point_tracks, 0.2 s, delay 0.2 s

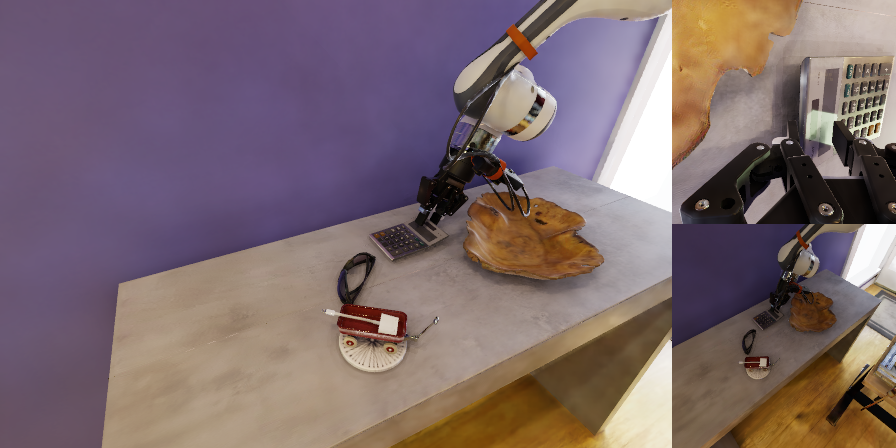R 202 -5 785, -43 86 27, -79 -22 -57, 34. Camera 453, -3 -84 -54
0: (455.0, 173.3, 0.752)
1: (434.5, 224.4, 0.800)
2: (418.7, 219.0, 0.769)

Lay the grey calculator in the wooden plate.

0: (452.2, 174.7, 0.756)
1: (431.8, 224.9, 0.805)
2: (416.6, 220.2, 0.777)
